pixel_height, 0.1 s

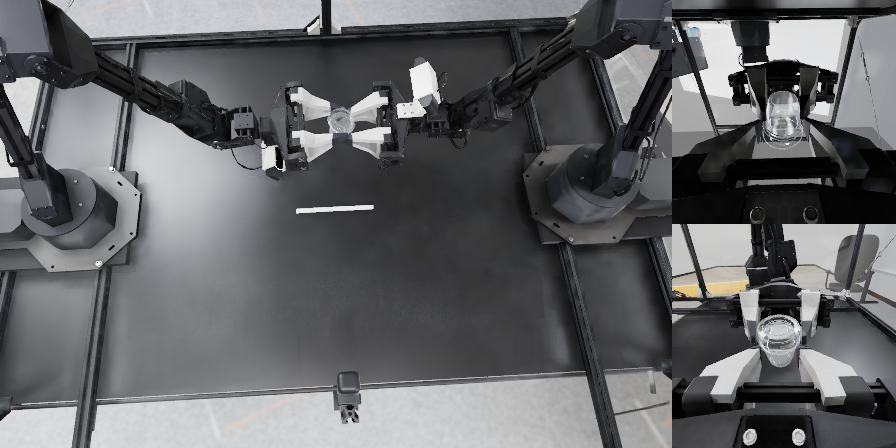R 12 647 409, -100 3 -5, -5 0 100, 33. L 6 618 408, 100 -3 7, -7 1 100, 47. Camera 773, 0 94 34, 100 0 0

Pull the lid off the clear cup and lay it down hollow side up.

R352139095501500491497 L337118167479501497498
